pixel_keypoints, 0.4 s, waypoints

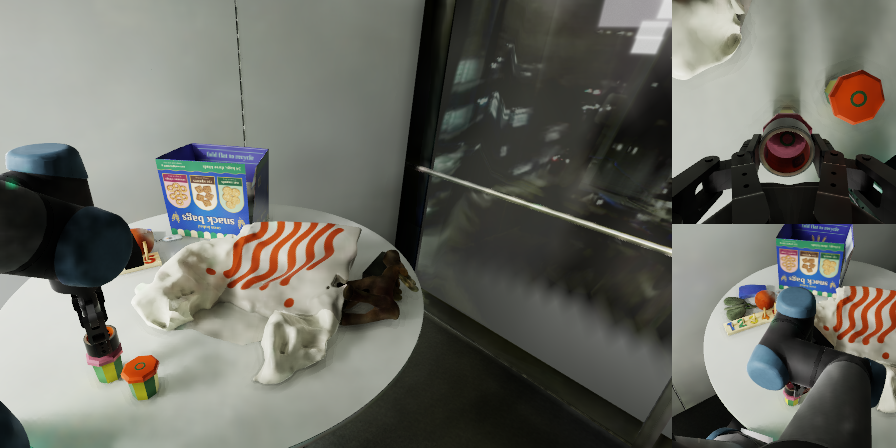R -375 179 593, -4 90 44, 60 37 -71, 43. Camera 518, 4 -90 -44

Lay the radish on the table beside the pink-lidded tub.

R248575502262645519271697482
